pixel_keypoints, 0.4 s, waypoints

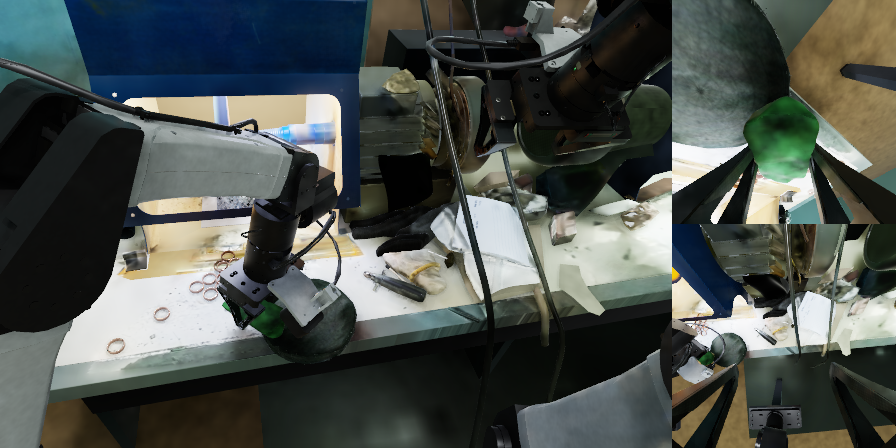R 214 -92 464, -15 33 93, 98 -4 17, 98. L -117 125 583, -26 76 60, -53 40 -74, 53. Camera 549, 9 -73 -67

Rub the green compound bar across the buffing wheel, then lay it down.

R762276500637382500729381500 L384537438379658458389598457
